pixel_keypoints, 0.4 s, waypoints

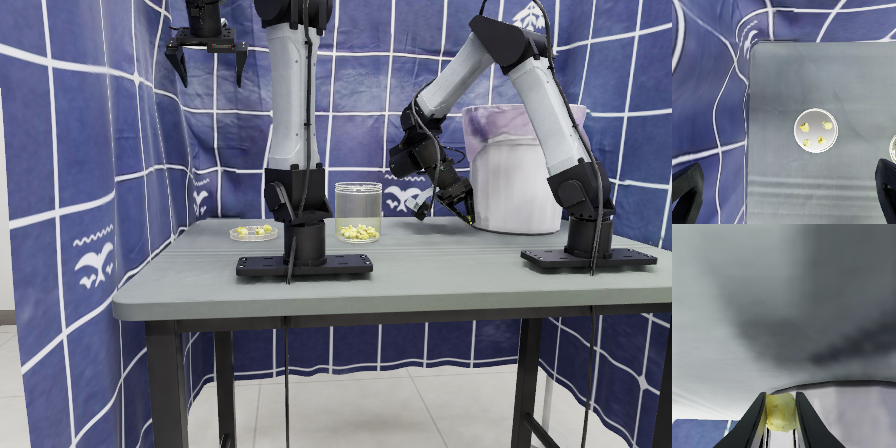R 289 -13 993, 53 84 12, -2 -13 99, 17. L -240 -280 879, -5 77 63, 99 -3 13, 98. Camera 204, 1 -98 -19

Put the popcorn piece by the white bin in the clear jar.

R586378473604458484604456469 L369187500
